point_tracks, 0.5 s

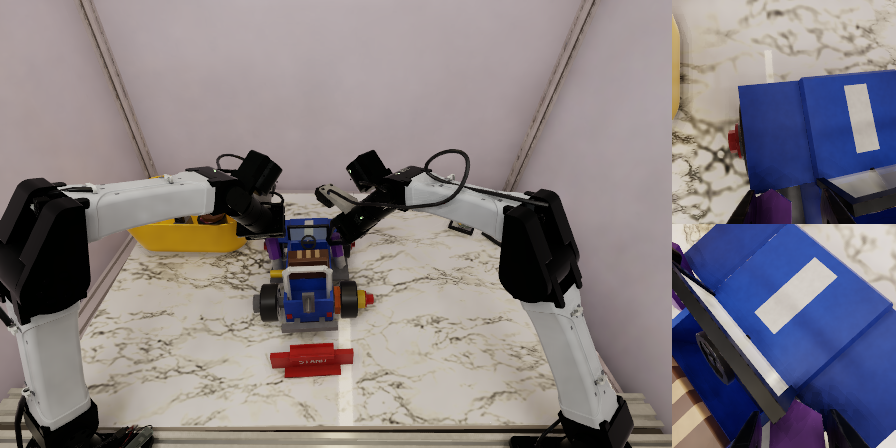R -1 29 789, -56 43 70, 59 -38 71, 37. L -144 17 778, 18 30 94, 98 -9 -16, 39. Camera 647, 1 -76 -65
0: (367.6, 213.0, 0.704)
1: (328.4, 241.1, 0.768)
2: (342.7, 231.2, 0.809)
10: (253.1, 214.7, 0.665)
11: (286.5, 230.3, 0.773)
12: (262.4, 232.4, 0.782)

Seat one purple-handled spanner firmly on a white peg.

0: (367.8, 213.2, 0.704)
1: (328.6, 241.6, 0.768)
2: (343.0, 231.6, 0.809)
10: (251.2, 219.5, 0.670)
11: (284.1, 236.7, 0.776)
12: (259.7, 238.6, 0.785)
